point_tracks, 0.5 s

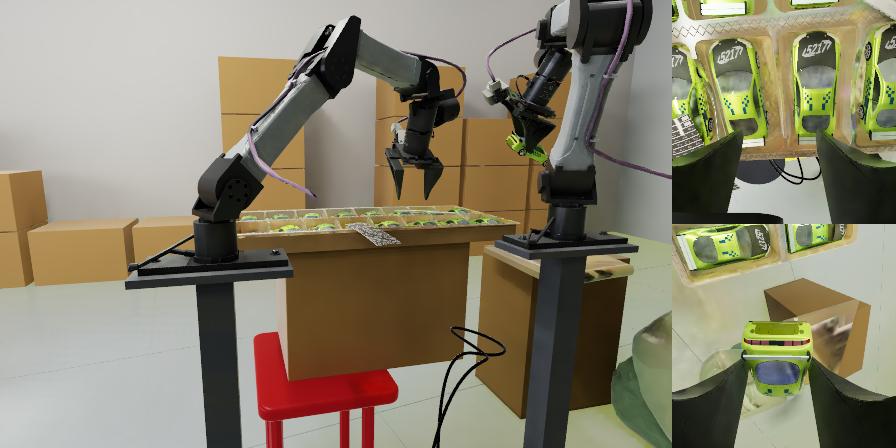R 443 -195 962, -33 77 54, -5 -59 81, 50. L 175 -72 942, -8 82 57, 99 0 14, 62. Camera 181, 0 -98 -18
0: (555.6, 93.1, 0.897)
1: (530.4, 147.8, 0.934)
2: (518.0, 135.2, 0.990)
10: (422.2, 144.4, 0.874)
11: (428.9, 192.7, 0.948)
12: (394.7, 192.5, 0.936)

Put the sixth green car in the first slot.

0: (564.7, 86.5, 0.912)
1: (532.7, 137.0, 0.959)
2: (525.5, 127.5, 1.002)
10: (437.4, 155.0, 0.883)
11: (441.7, 199.3, 0.966)
12: (408.8, 200.5, 0.951)
